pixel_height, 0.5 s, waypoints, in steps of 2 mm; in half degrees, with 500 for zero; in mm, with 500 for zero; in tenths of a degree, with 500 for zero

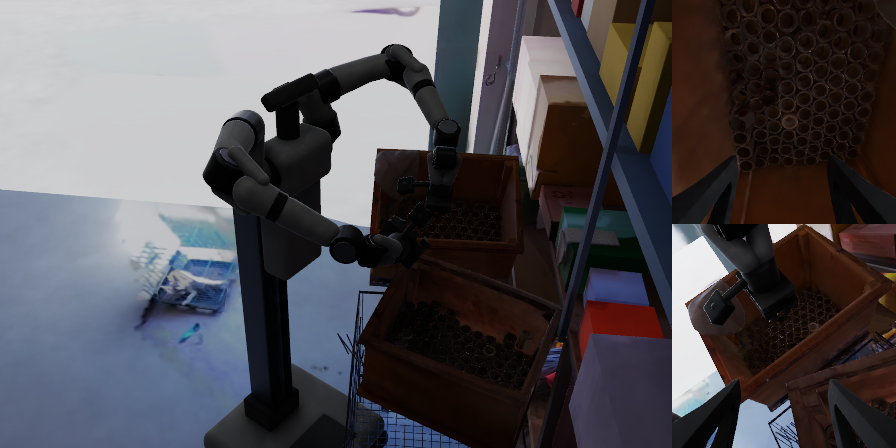R 177 902 1284, 44 24 87, 76 43 -50, 55. L 272 1003 1550, 2 89 45, 12 -45 89, 54. Base. Camera 2114, 0 56 83, 100 0 0

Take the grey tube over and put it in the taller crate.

R413232606500500500501 L437203561501500499501 B500500500
